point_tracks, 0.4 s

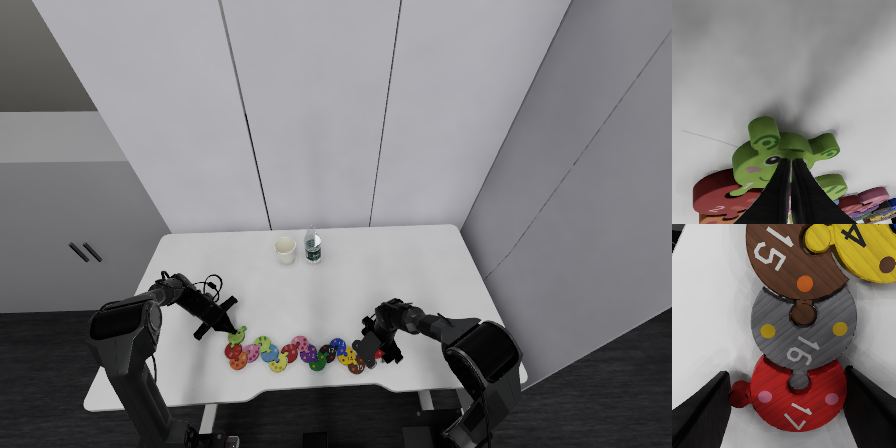R 120 368 842, -6 72 69, -60 -58 55, 61. L -312 320 870, 51 70 50, 66 -69 30, 0. Camera 880, 1 -69 -72
0: (384.3, 330.8, 0.759)
1: (386.7, 361.4, 0.820)
2: (368.0, 338.8, 0.865)
10: (203.4, 307.7, 0.810)
11: (235.4, 327.1, 0.873)
12: (230.3, 332.4, 0.867)

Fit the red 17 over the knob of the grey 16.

0: (385.0, 331.0, 0.764)
1: (385.4, 360.8, 0.826)
2: (368.6, 340.6, 0.865)
10: (203.5, 308.7, 0.811)
11: (234.9, 328.3, 0.874)
12: (229.8, 333.6, 0.868)
